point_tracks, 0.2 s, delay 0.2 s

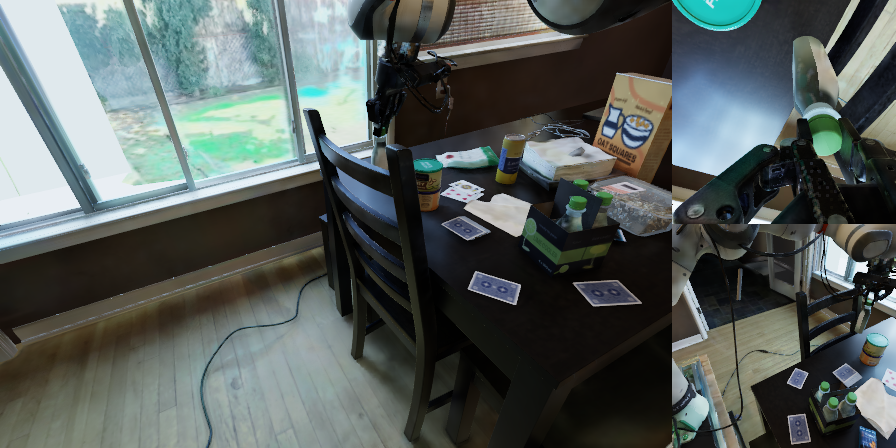R 113 -238 823, -11 73 67, -68 44 -59, 25. Camera 485, -7 -84 -54
0: (391.3, 81.1, 0.742)
1: (386.1, 127.5, 0.836)
2: (375.5, 132.4, 0.810)

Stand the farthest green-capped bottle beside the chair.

0: (389.0, 100.8, 0.793)
1: (380.8, 143.9, 0.879)
2: (376.1, 146.0, 0.867)
